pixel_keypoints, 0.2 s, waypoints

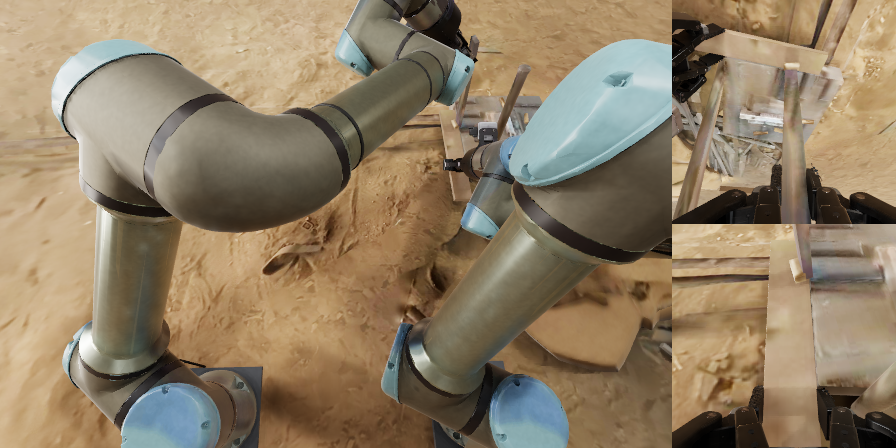R 327 -153 891, -1 -12 99, 100 -1 1, 45. L 283 -361 720, 68 13 72, -23 -89 38, 22. Camera 809, 1 -40 -92

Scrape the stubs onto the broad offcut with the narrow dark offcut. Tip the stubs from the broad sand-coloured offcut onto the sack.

R641411500618415500627415500 L608196481632238479635248490
